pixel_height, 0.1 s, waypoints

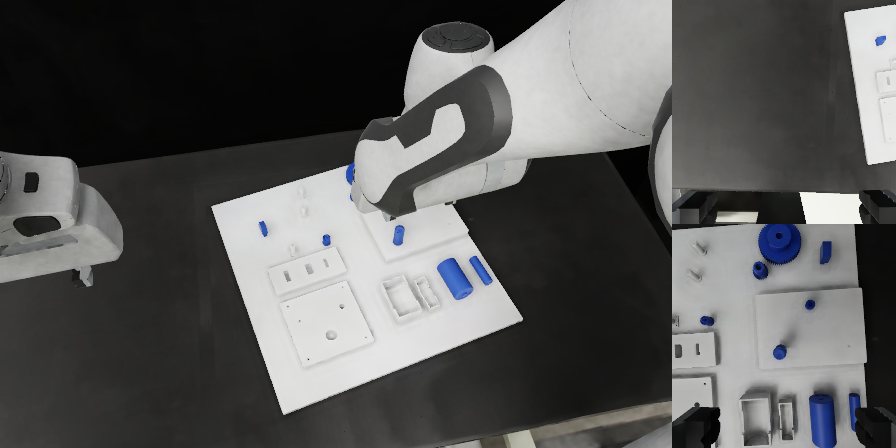R 122 645 496, -1 100 0, 95 1 32, 78. L -297 498 281, 2 100 -1, 97 -2 23, 78. Camera 796, 0 81 58, 100 0 0

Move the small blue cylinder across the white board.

R405213104500494500500
